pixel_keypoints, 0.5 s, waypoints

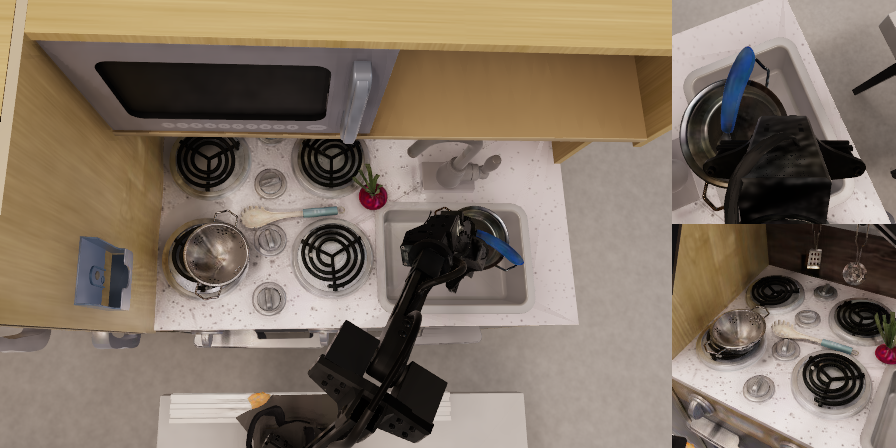R 195 63 786, 38 36 85, -37 90 -22, 10. Camera 917, 7 -22 -97

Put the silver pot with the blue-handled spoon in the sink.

R623529645634572621626585624
